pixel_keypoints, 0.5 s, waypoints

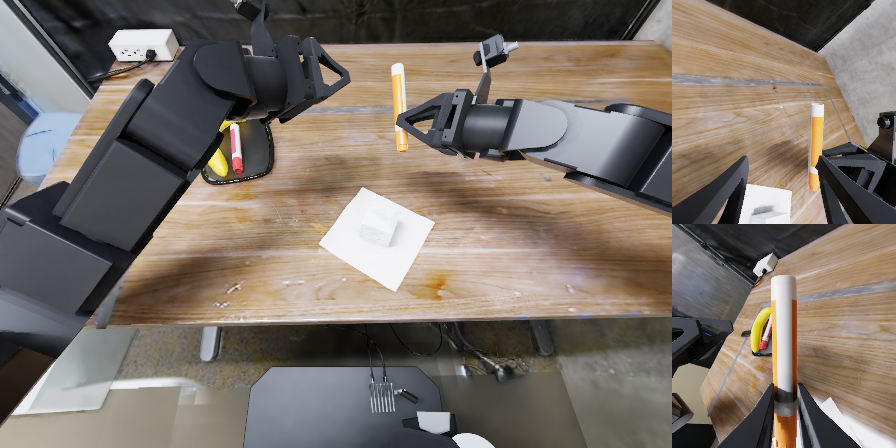R 103 -147 430, -75 -29 59, 62 -1 78, 17. L -9 -189 407, 72 -29 64, 65 -5 -76, 52. Base. Camera 463, 0 -50 -87

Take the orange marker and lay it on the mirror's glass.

R648362473554336474560343447 L430296486530266446494300472 B500500500
